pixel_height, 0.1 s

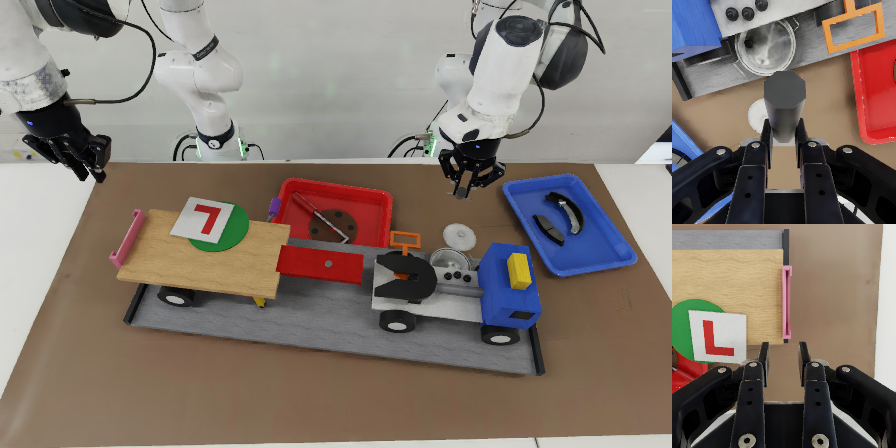R -419 520 474, -1 100 0, -99 -1 11, 28. L 294 631 552, 3 100 -7, -92 6 39, 20. Camera 907, 3 81 58, 100 -3 0

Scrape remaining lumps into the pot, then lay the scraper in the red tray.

R091174387500500500499 L462200292486492510480
